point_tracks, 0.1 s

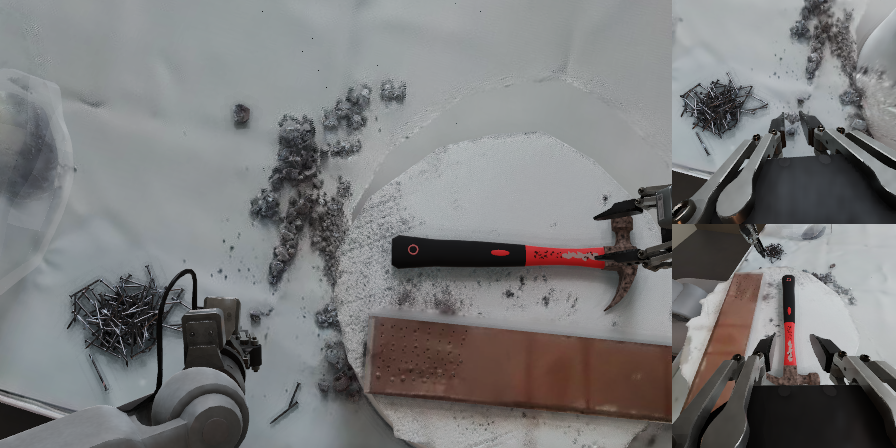R 320 16 1122, -70 17 69, 4 -96 28, 49. L -136 143 1223, -1 -14 99, 100 -3 0, 20. Camera 1288, 0 -28 -96
0: (700.3, 219.8, 1.039)
1: (604.2, 265.7, 1.112)
2: (601.6, 209.9, 1.131)
10: (221.3, 359.2, 1.104)
11: (247.1, 333.1, 1.223)
12: (216.3, 334.0, 1.223)

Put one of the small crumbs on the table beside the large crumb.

0: (700.3, 219.5, 1.039)
1: (604.3, 265.8, 1.112)
2: (601.6, 209.6, 1.131)
10: (211.7, 296.7, 1.122)
11: (230.3, 275.7, 1.241)
12: (215.2, 276.0, 1.241)
